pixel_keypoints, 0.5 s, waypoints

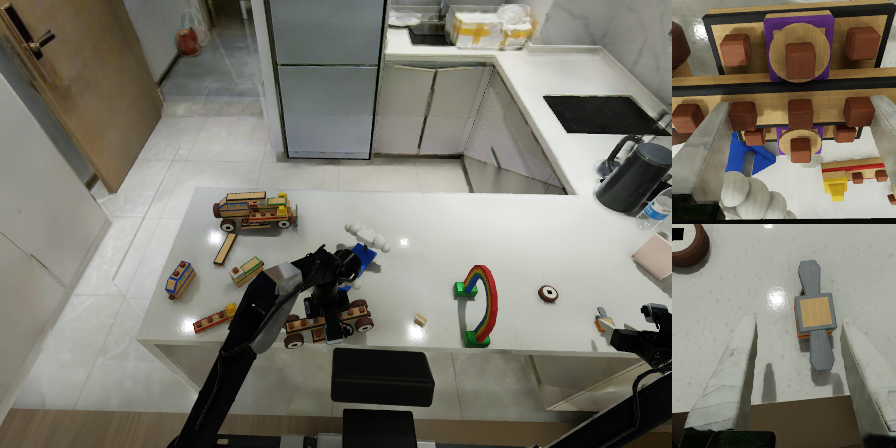R 746 269 933, 10 -22 97, 99 11 -8, 49. L -23 243 918, -1 64 77, -97 18 -16, 77. Camera 957, 1 -64 -77

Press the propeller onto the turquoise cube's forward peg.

R820702511767654502796655508 L491605500481641504502634496
